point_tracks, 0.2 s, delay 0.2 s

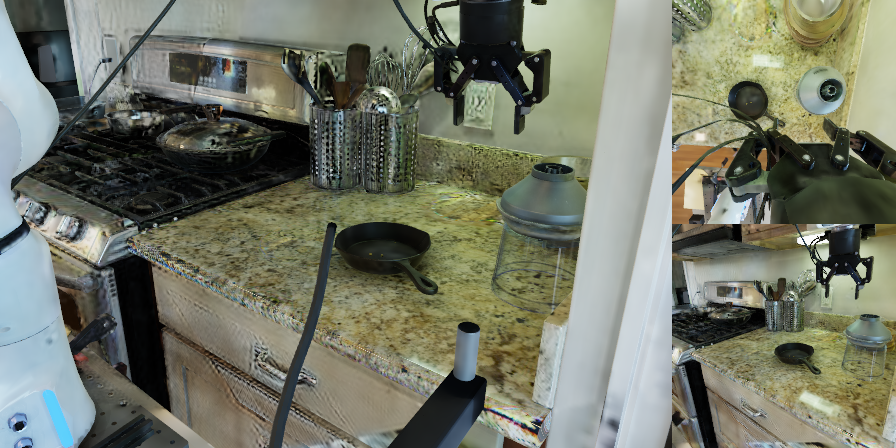R 201 -130 758, 11 85 52, 81 23 -54, 79. Camera 415, 0 -93 -38
0: (490.8, 33.0, 0.696)
1: (453.5, 120.9, 0.785)
2: (525.1, 131.0, 0.731)

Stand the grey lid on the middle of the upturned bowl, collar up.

0: (492.4, 33.4, 0.697)
1: (454.7, 121.0, 0.786)
2: (526.4, 131.3, 0.732)
